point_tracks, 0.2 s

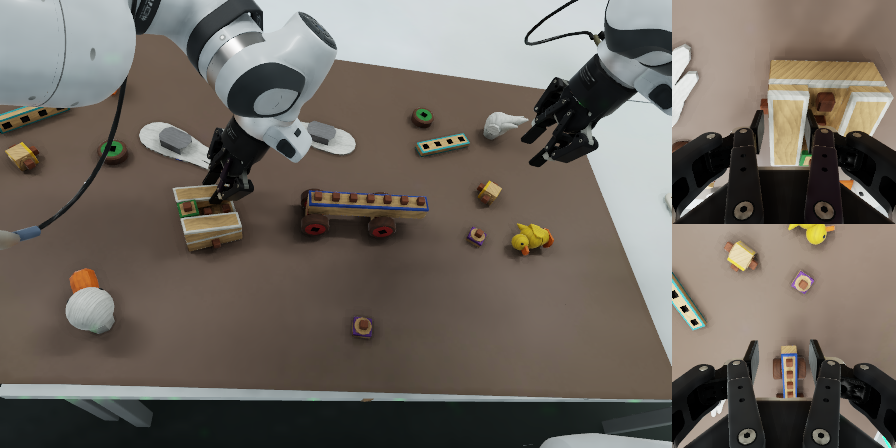R 321 -122 714, -34 51 79, 2 85 -53, 47. L -220 -61 784, -58 58 58, 39 81 -43, 39. Camera 714, 16 -52 -84
0: (592.5, 94.8, 0.619)
1: (528.2, 134.0, 0.732)
2: (538.9, 165.3, 0.697)
10: (243.7, 144.2, 0.715)
11: (217.6, 203.3, 0.771)
12: (208.6, 177.4, 0.797)

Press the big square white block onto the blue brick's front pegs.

0: (592.6, 94.7, 0.619)
1: (528.3, 134.0, 0.732)
2: (539.0, 165.3, 0.696)
10: (242.8, 144.7, 0.715)
11: (216.8, 203.9, 0.771)
12: (207.8, 178.0, 0.797)
